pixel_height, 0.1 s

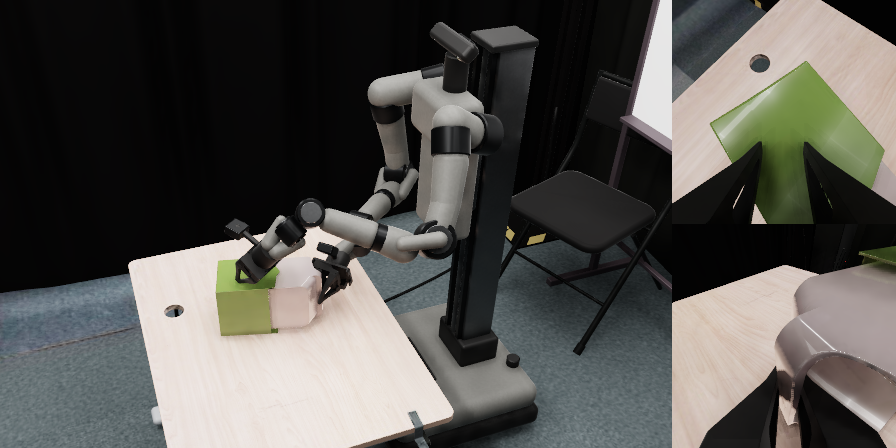R -45 1175 1396, -42 34 -84, -89 0 45, 14. L -216 1091 1384, -54 78 31, 51 1 86, 39. Camera 1245, 0 56 83, 100 0 0

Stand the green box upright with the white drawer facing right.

R321299069500499499486 L246277145500500498502
